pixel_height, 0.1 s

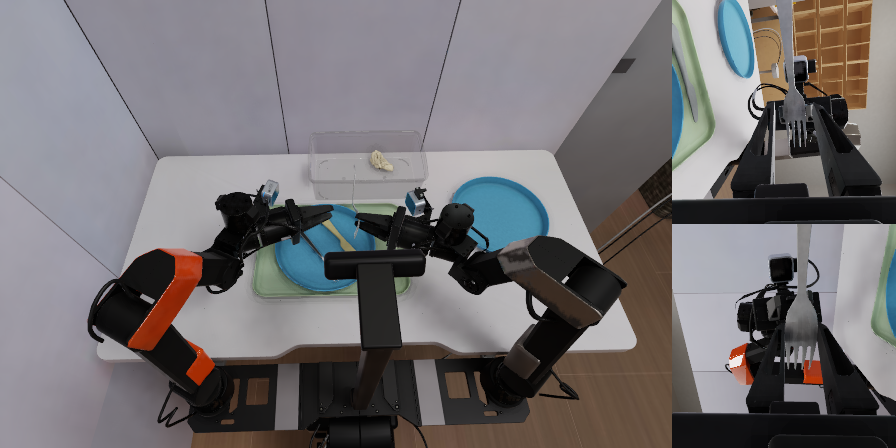R 46 637 423, -94 0 34, 0 100 0, 25. L -22 632 441, 92 7 37, 12 -99 -9, 29. Camera 843, -1 84 55, 100 1 0

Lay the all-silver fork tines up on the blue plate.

R357222206501498502475 L329212207491492487501
